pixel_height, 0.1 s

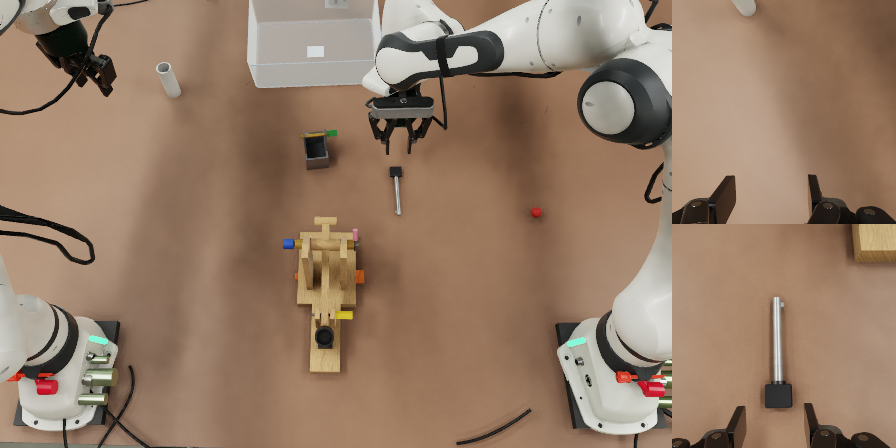R 130 1076 689, 1 92 -39, -100 0 -2, 46. L -458 823 669, 1 100 0, 91 -1 -41, 54. Camera 1154, -1 91 42, 100 1 0

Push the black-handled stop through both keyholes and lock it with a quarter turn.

R397158050500500500501 L094086331500500500499
